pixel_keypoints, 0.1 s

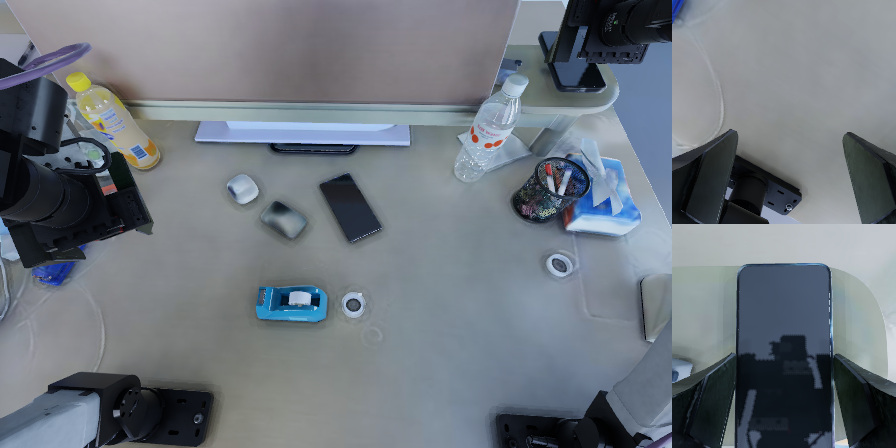R 425 -301 558, 8 -44 89, 100 6 -6, 77. L -317 20 442, -24 12 96, 89 -38 27, 87. Camera 554, -3 -46 -89

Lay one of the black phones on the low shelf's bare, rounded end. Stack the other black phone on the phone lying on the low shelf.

R786243500711247499762249501 L210498452312476460232523480
